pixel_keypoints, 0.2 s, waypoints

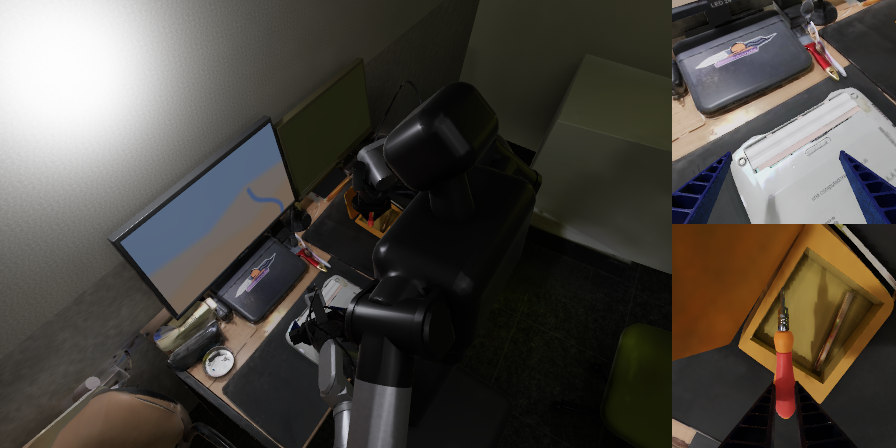R 117 -17 1384, 1 44 90, 100 1 -2, 19. L -59 247 1112, -32 -18 93, 91 -32 25, 102. Camera 1153, -1 -62 -79

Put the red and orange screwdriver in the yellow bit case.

R539464509534490508539490508 L491664500500622501456650499
